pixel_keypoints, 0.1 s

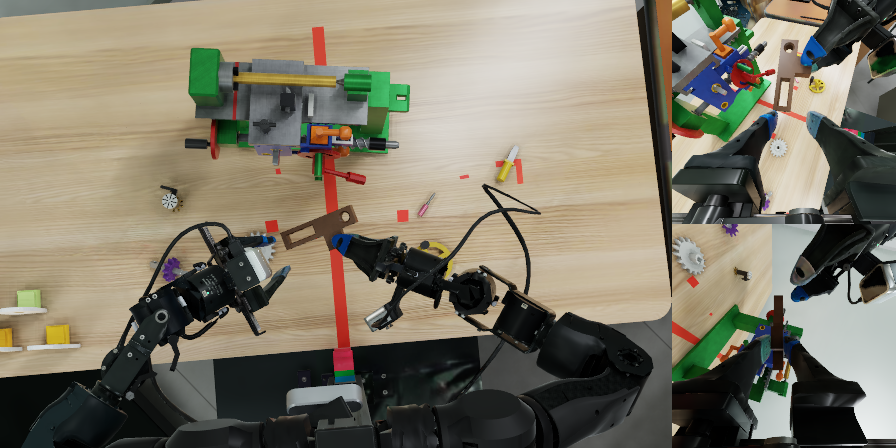R 4 23 1240, -91 -35 23, -26 5 -96, 14. L -81 43 1237, 71 -38 59, 47 88 -1, 37. Camera 1470, 0 -8 -100

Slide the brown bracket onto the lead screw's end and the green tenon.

R589574506513517496511517506 L374601500453575500432518500
